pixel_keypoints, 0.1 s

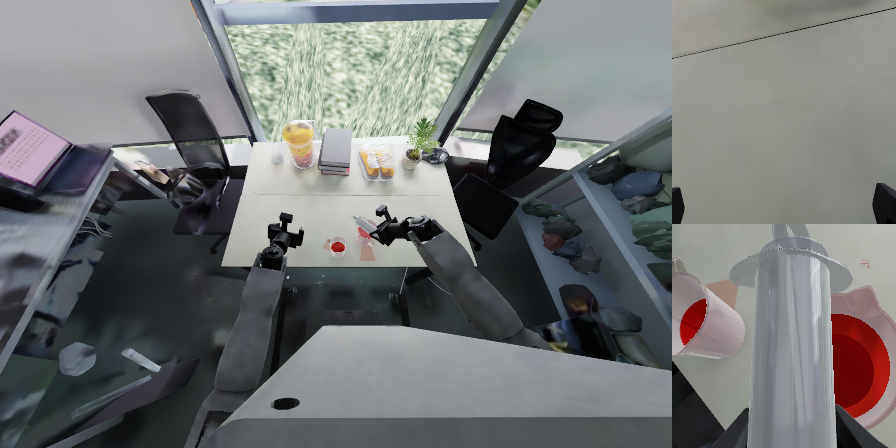R 158 33 769, -56 8 82, 68 -53 51, 37. L -193 14 786, 5 -46 89, 97 22 6, 89. Base. Camera 874, 1 -44 -90

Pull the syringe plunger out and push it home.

R554504507527515507533505500 L436531508460513504435501507
